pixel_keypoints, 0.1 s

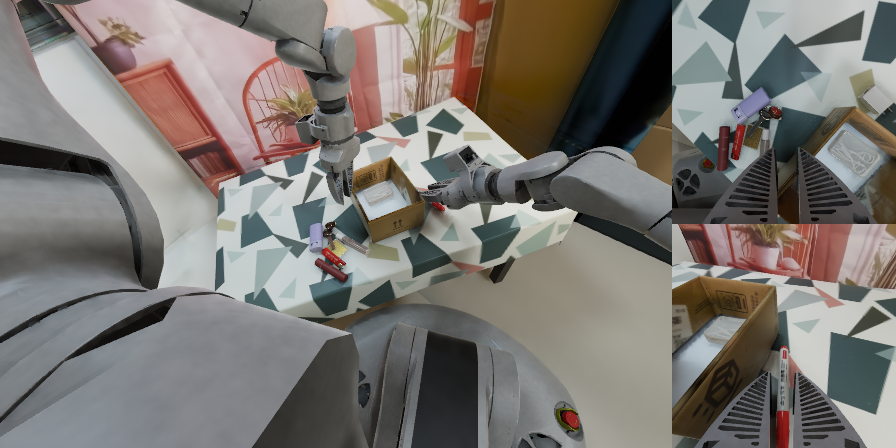R 262 -93 776, -28 -6 96, 80 -56 20, 29. L 20 -73 706, 12 65 75, 54 -68 50, 26. Base. Head 25 54. Camera 643, -22 -59 -78

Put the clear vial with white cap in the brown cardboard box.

R623443494585457493601439497 L503401500513449503502469497 B500500500 E500499
